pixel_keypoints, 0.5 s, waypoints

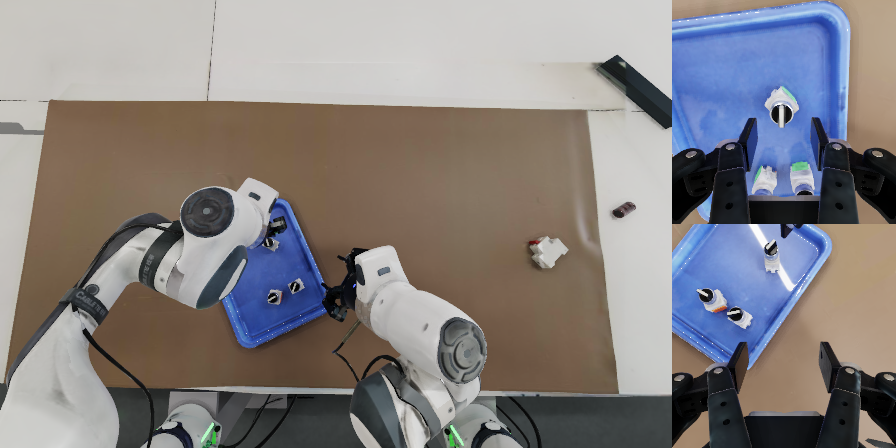R -3 102 652, -42 -12 90, 51 -85 13, 62. L -174 28 745, -2 13 99, 95 -31 6, 45. Camera 870, 2 -15 -99

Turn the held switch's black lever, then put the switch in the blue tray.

R527599500488600500510545501 L409506430436511442409524441
